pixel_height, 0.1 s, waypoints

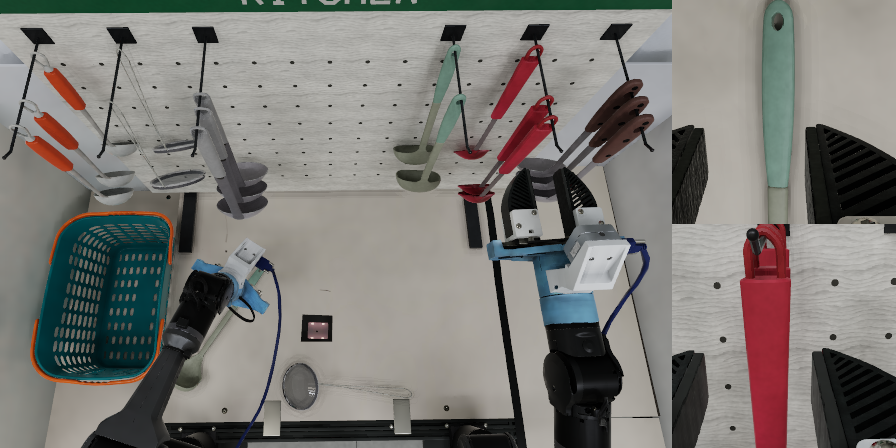R 275 518 238, -4 -2 100, 100 2 4, 40. L -196 935 180, 1 97 24, 84 12 -53, 37. Camera 1021, 1 95 32, 100 -1 0

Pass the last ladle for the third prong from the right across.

R543179504499499500501 L239291068491500500502
